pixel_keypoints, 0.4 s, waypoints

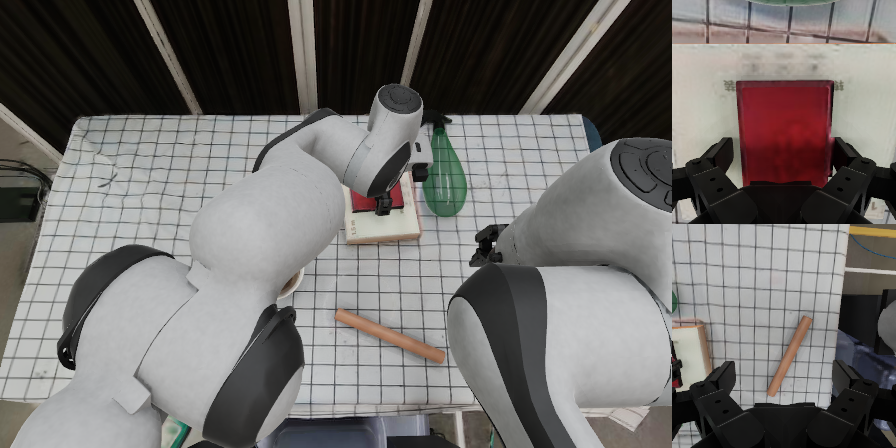R 210 100 540, 0 41 91, 4 91 -41, 85. L 96 -70 886, -1 38 92, 10 92 -38, 85. Camera 838, 1 -38 -93

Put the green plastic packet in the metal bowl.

R643522569606510553622609569 L542391437542474434532411448
